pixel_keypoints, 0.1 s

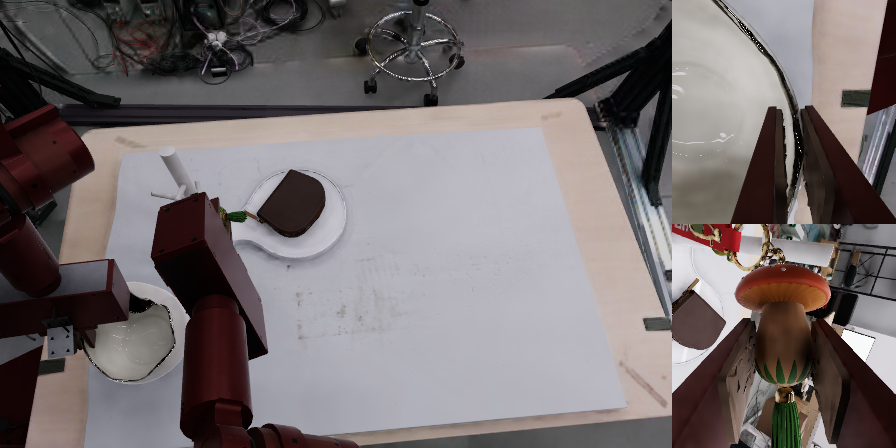R -130 -5 508, -21 -55 81, -26 -77 -59, 22. L -330 148 621, -10 61 79, -97 11 -20, 6. Camera 736, 1 -43 -90

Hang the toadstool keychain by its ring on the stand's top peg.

R378603500383507492372475507 L216601500242669501259666499
